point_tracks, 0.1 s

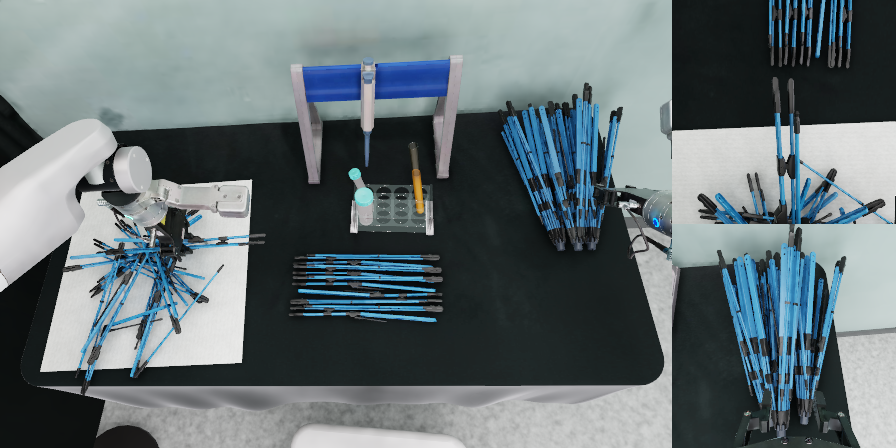R 458 -53 749, 11 -25 96, 99 5 -10, 40. L -265 33 809, 10 40 91, 1 92 -40, 20. Camera 876, -9 -42 -90
0: (658.2, 207.6, 0.633)
1: (597.3, 190.7, 0.752)
2: (635.9, 192.2, 0.746)
10: (154.1, 214.8, 0.700)
11: (184.4, 253.4, 0.801)
12: (187.1, 232.6, 0.817)

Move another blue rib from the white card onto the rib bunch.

0: (658.3, 207.5, 0.633)
1: (597.4, 190.7, 0.752)
2: (635.8, 192.2, 0.746)
10: (179.4, 217.7, 0.702)
11: (206.9, 250.3, 0.808)
12: (208.2, 239.7, 0.815)
